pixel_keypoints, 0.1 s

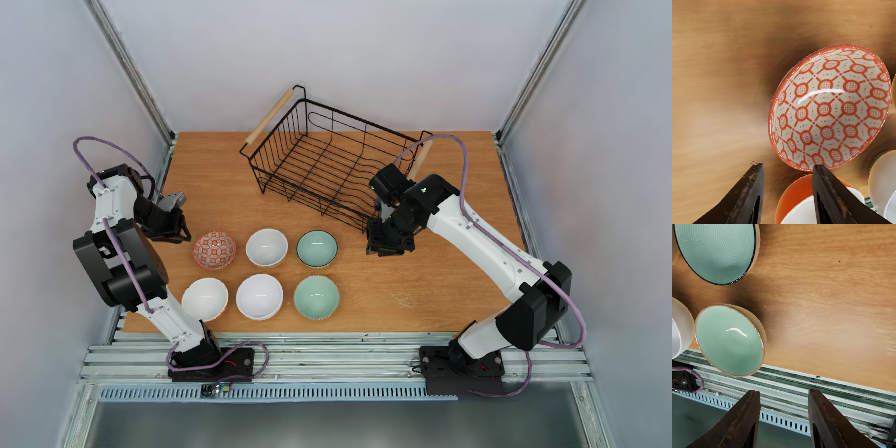R 89 62 841, -33 48 81, 94 15 29, 27. L -398 37 953, 30 47 83, 95 -15 -26, 28. Camera 962, 0 -50 -86

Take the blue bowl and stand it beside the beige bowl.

done
